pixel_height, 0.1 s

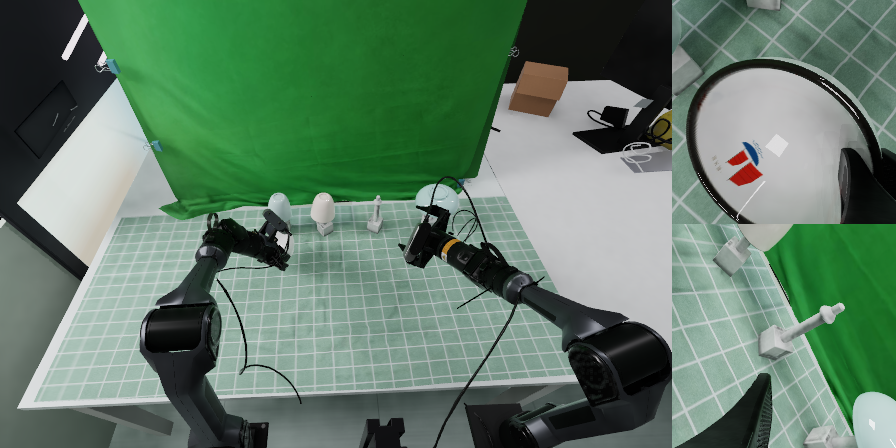R 180 653 520, -44 41 80, 40 -71 58, 99. L -157 738 498, 41 85 33, 67 -4 -74, 11. Camera 855, -2 77 63, 100 2 0

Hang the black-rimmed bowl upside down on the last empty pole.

R409229216502497512501 L295251140500492485493
